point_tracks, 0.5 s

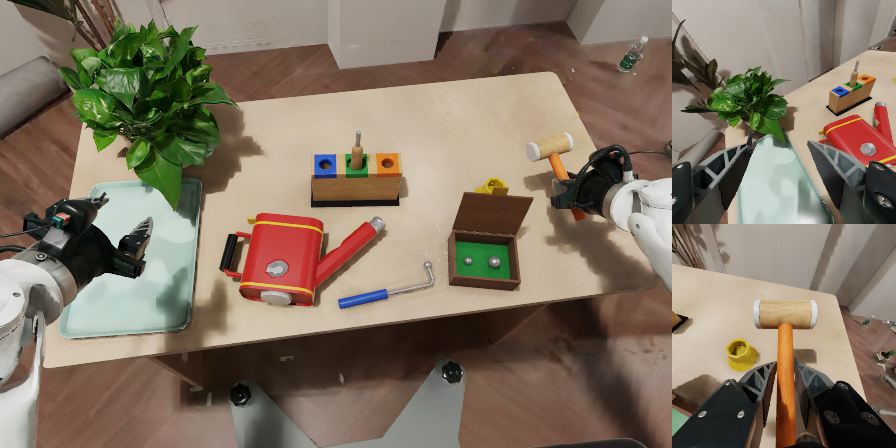R 432 -78 836, -13 -30 94, 96 -28 4, 18. L -299 -12 623, 15 -46 87, 91 42 7, 61. Camera 817, 0 -48 -88
0: (610.0, 198.5, 0.723)
1: (555.3, 185.6, 0.836)
2: (574.1, 180.1, 0.837)
10: (65.4, 260.8, 0.518)
11: (150.3, 227.2, 0.626)
12: (96.4, 203.0, 0.620)

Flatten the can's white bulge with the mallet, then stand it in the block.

0: (586.3, 219.7, 0.641)
1: (530.6, 179.8, 0.732)
2: (541.2, 172.5, 0.728)
10: (114.1, 223.6, 0.496)
11: (208.3, 219.4, 0.597)
12: (168.2, 178.7, 0.605)
